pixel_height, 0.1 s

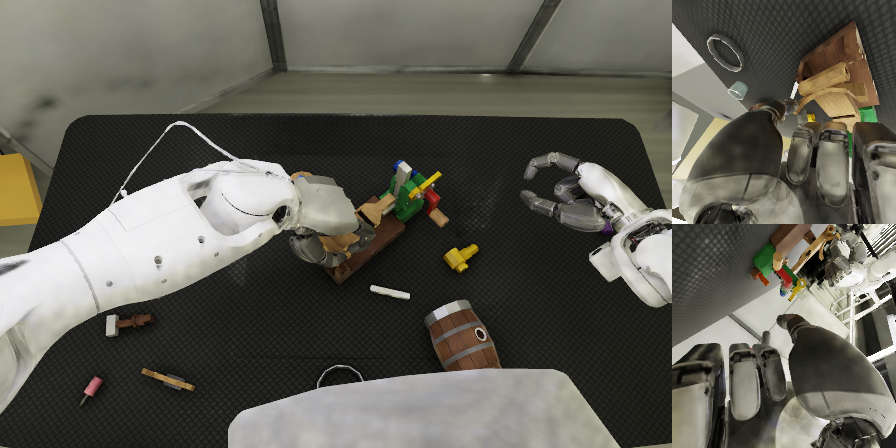R 303 640 367, -82 49 29, -33 1 -94, 23, tips -39 -81 198, -36 -108 197, -18 -77 99, 1 -78 93, 19 -85 82. L 19 678 264, 19 96 -19, 73 -1 69, 6, tips -40 90 190, -41 103 192, -21 74 101, -1 77 95, 18 83 84. Camera 786, 0 91 42, 100 0 0

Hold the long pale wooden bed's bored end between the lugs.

R528185146500500500502t500500500i500500500 L348256107501500499494t500500500i500501500l500500500
